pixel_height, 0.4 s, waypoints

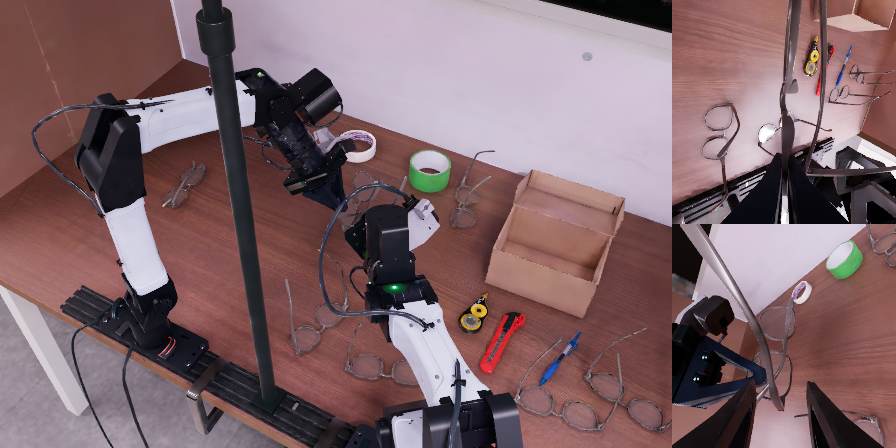R 57 777 756, -9 33 94, 59 78 -22, 36. L 6 793 813, 54 80 -25, 75 -60 -30, 4. Camera 1021, 0 72 70, 100 0 0

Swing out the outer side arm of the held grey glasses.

R375230253497497498499 L340206228502503498496
